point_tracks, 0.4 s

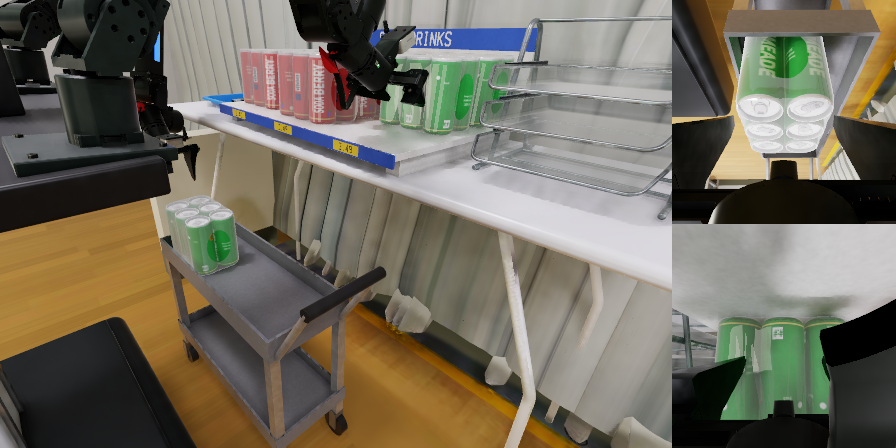R 130 -243 715, 64 22 74, -65 -35 67, 86. L -412 -113 945, 38 93 2, 72 -31 62, 86. Camera 205, 2 -89 -45
0: (367.5, 66.8, 0.626)
1: (424.6, 103.5, 0.680)
2: (382.6, 96.9, 0.750)
10: (158.7, 137.2, 0.943)
11: (196.3, 175.7, 0.978)
12: (155.7, 185.2, 0.913)

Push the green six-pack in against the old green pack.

0: (373.0, 62.0, 0.628)
1: (431.1, 96.0, 0.680)
2: (388.8, 89.8, 0.751)
10: (157.3, 138.8, 0.942)
11: (194.3, 177.8, 0.977)
12: (153.4, 186.8, 0.910)
